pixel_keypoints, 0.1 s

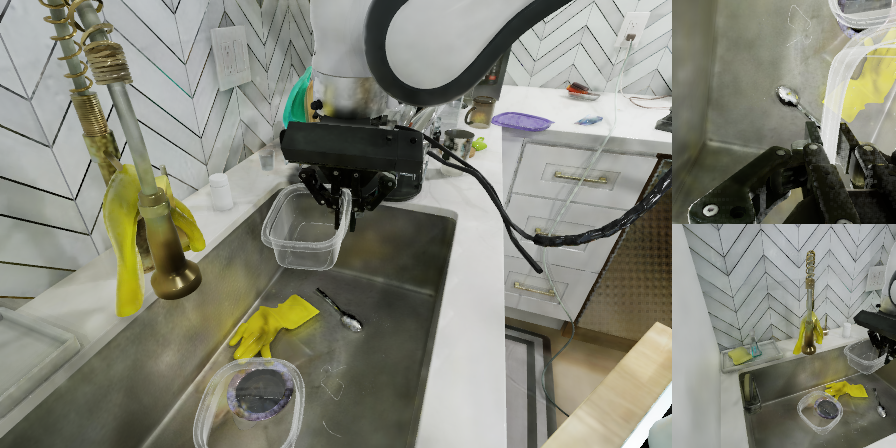R 14 -5 532, -1 79 62, -99 -11 12, 15. Camera 618, 0 -84 -54

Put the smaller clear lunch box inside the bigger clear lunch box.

R500426508505533506491531501
